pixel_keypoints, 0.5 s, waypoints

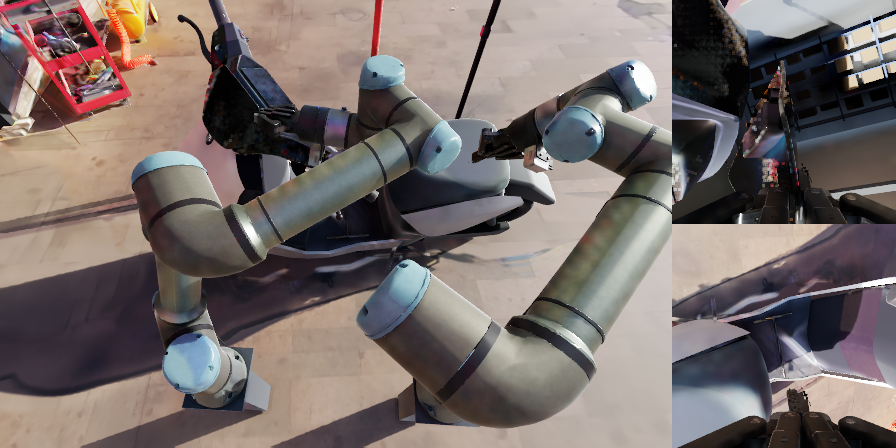R 333 -160 800, -41 18 89, -90 -25 -37, 0. L -182 -235 724, -97 -20 12, -22 59 -78, 8. Camera 1568, -1 -54 -84

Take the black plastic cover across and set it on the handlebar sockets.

R686368500644402501636396498 L471349507415337511419333502
